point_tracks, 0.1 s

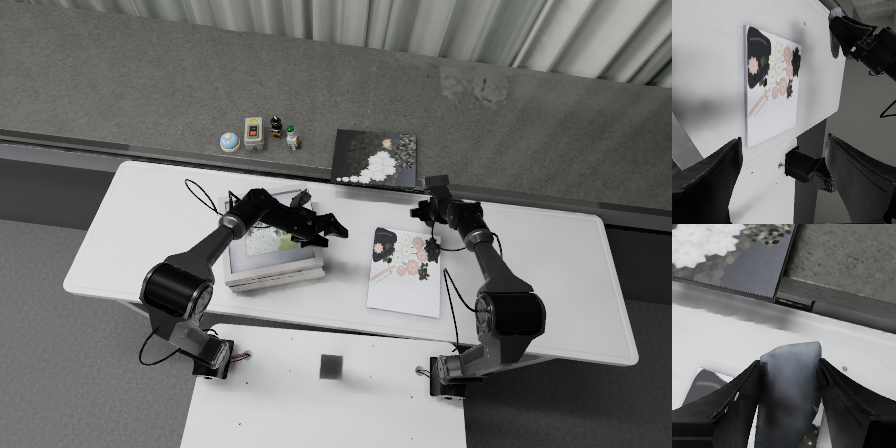R 261 -50 1007, -7 -18 98, 99 -13 4, 39. L -5 33 897, 77 32 55, 64 -33 -70, 69. Camera 1001, 2 -46 -89
0: (444.9, 212.5, 0.889)
1: (419.0, 207.3, 1.006)
2: (439.7, 204.7, 1.008)
10: (293.6, 221.8, 0.831)
11: (345.7, 231.7, 0.866)
12: (323.0, 242.7, 0.928)

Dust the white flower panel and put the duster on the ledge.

0: (451.9, 197.5, 0.895)
1: (433.4, 193.0, 1.013)
2: (440.5, 192.5, 1.013)
10: (293.7, 221.8, 0.831)
11: (345.8, 231.7, 0.866)
12: (322.8, 242.8, 0.928)
